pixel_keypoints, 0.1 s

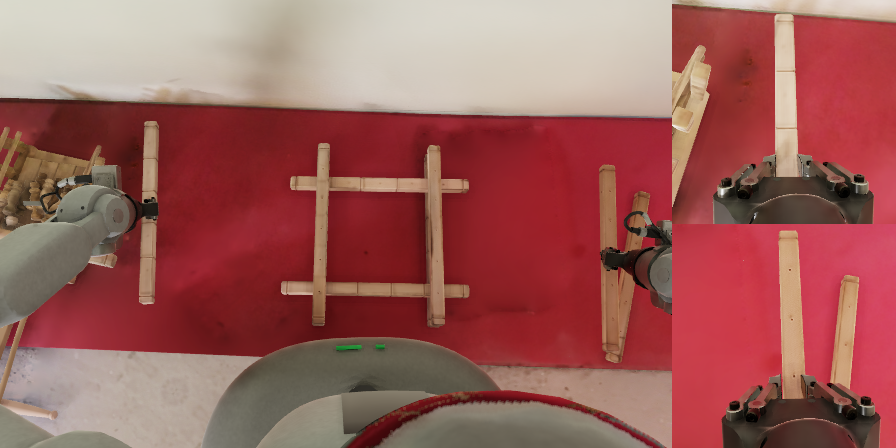R 530 60 1180, 4 -6 100, 100 9 -3, 20. L -373 -33 1204, -3 -7 100, 100 -7 2, 22. Camera 1247, 0 -27 -96

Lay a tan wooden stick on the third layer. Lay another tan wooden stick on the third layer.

R783549503750538502760539503 L308487498332482498322483498
